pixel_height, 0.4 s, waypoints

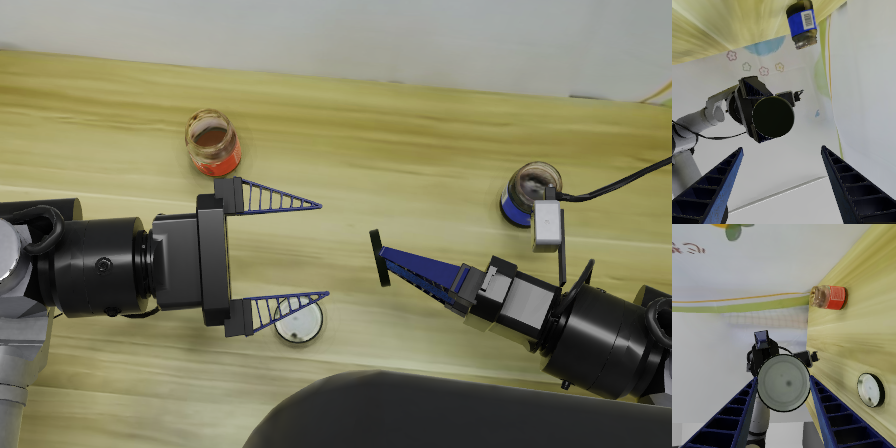R 53 721 193, -88 5 47, 10 99 8, 54. L -19 706 197, 99 9 11, -8 -24 97, 79. Camera 884, 0 95 30, 100 0 0

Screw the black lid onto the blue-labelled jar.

R398253172491508511489 L334259172483496488499
